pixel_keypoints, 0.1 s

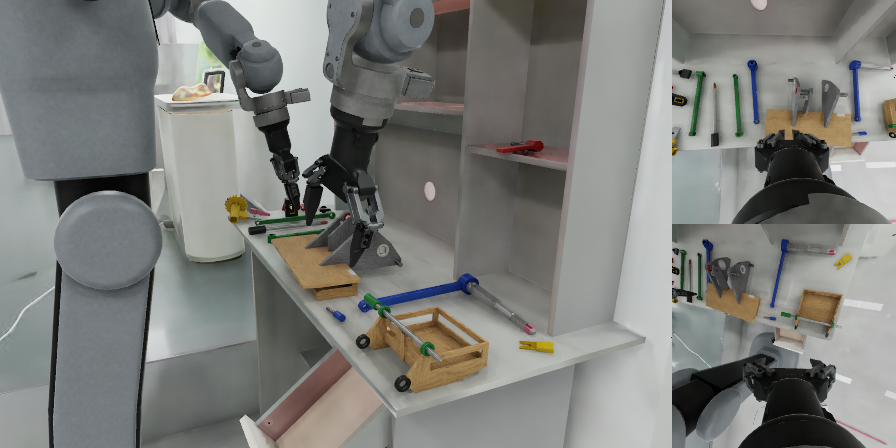R -9 29 677, -20 86 47, 56 50 -67, 102. L -87 -43 1117, 24 92 30, 36 20 -91, 18. Camera 410, 0 -96 -28

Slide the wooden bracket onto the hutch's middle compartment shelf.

R512410500 L458404487475484492470480487
